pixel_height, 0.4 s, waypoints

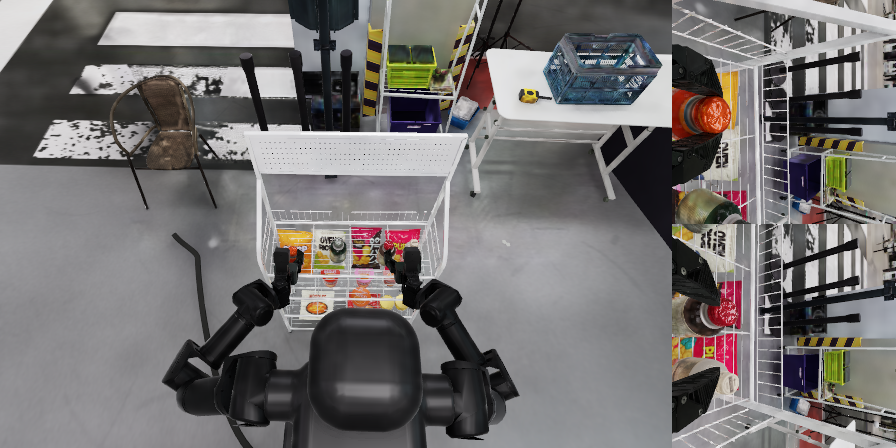R 225 1199 604, 0 50 87, 100 0 0, 66. L -171 1217 609, 5 51 86, 100 0 -5, 34. Camera 1362, -1 86 51, 100 1 0

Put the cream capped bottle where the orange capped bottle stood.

R411251160500507500501 L293250148501500500480
